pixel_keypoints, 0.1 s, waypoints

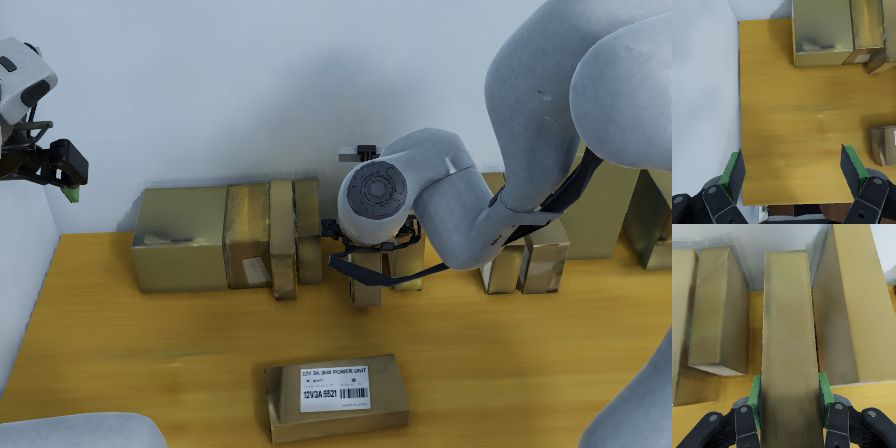R 46 18 1154, 0 16 99, 100 -4 1, 49. L -352 -33 834, -2 38 92, 100 -5 5, 88. Camera 892, 0 -77 -64

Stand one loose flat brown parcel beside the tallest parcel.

R527507502513522502530521502 L159384500
